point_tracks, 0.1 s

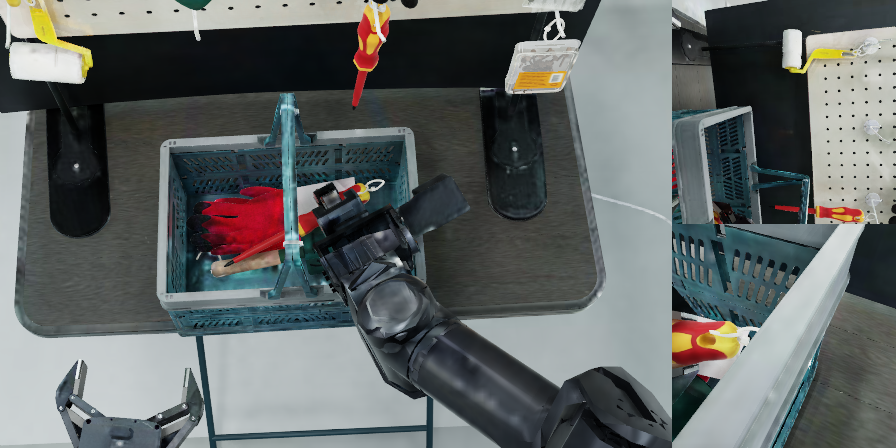R -5 -18 1209, -20 -27 94, 42 84 33, 32. L -211 139 1038, 7 -91 40, 100 8 3, 107. Camera 1190, 0 -36 -93
0: (352.5, 237.1, 1.096)
1: (323.0, 191.8, 1.201)
2: (340.5, 227.0, 1.218)
10: (120.8, 468.6, 0.990)
11: (197.4, 359.2, 1.040)
12: (78.6, 349.7, 1.036)

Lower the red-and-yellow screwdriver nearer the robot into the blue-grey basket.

0: (351.3, 236.2, 1.101)
1: (325.0, 196.1, 1.208)
2: (337.5, 220.0, 1.220)
